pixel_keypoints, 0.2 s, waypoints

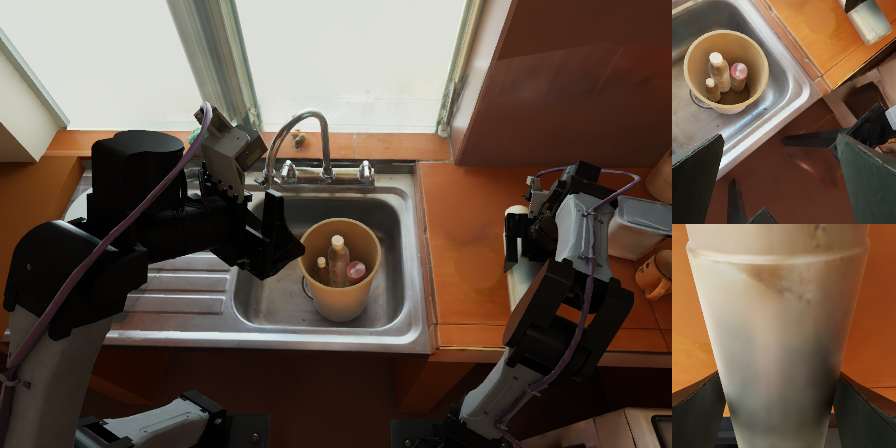R 389 90 834, 3 38 92, 99 13 -8, 72. L -80 13 536, 67 -18 72, 73 37 -57, 84. Camera 872, -2 -56 -83

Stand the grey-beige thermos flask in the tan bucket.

R724516455684539463710544466 L357546500468539497416492502
